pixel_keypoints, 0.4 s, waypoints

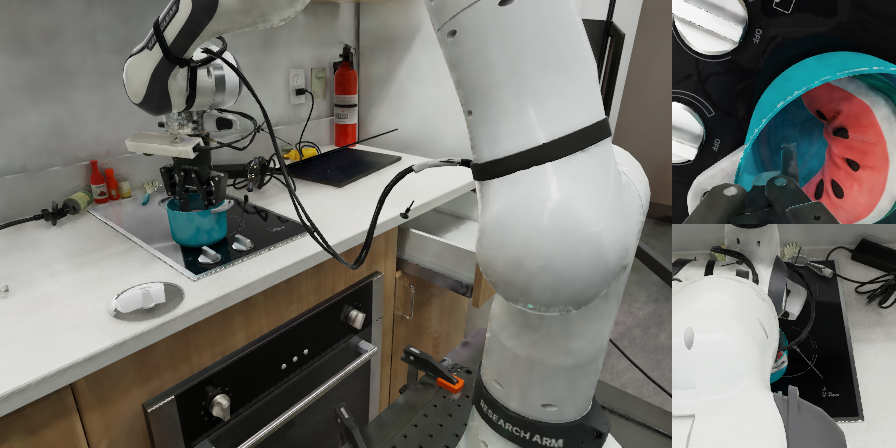R -278 -18 903, -3 92 39, -94 -16 30, 55. Camera 587, 0 -92 -39

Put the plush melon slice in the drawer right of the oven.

R356405509375494511347485508
